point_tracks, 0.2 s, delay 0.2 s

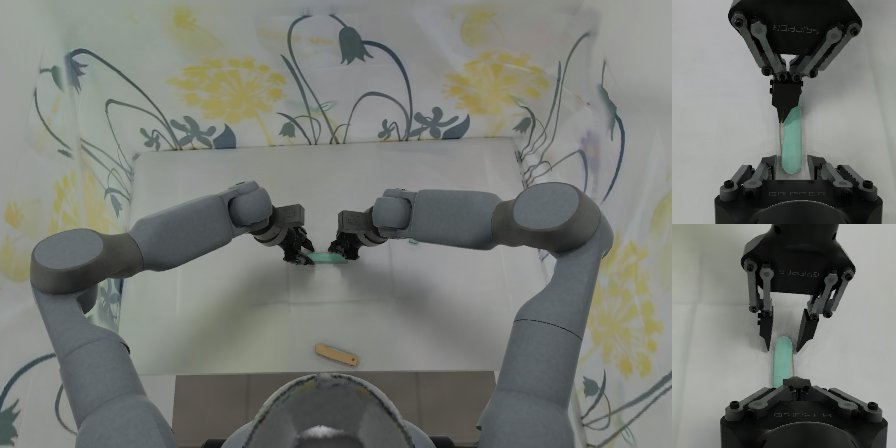R -15 63 1298, -46 27 85, -2 -96 29, 0. L -58 79 1305, 41 37 83, 1 91 -41, 34. Camera 1237, 2 -41 -91
0: (354.1, 237.9, 1.196)
1: (329.9, 254.2, 1.295)
2: (329.8, 246.2, 1.301)
10: (288.3, 239.3, 1.205)
11: (312.1, 266.7, 1.294)
12: (312.2, 246.1, 1.316)

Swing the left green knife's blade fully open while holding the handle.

0: (354.2, 237.8, 1.197)
1: (330.0, 254.0, 1.295)
2: (329.9, 246.0, 1.301)
10: (289.0, 239.7, 1.212)
11: (312.6, 267.0, 1.301)
12: (312.6, 246.6, 1.323)
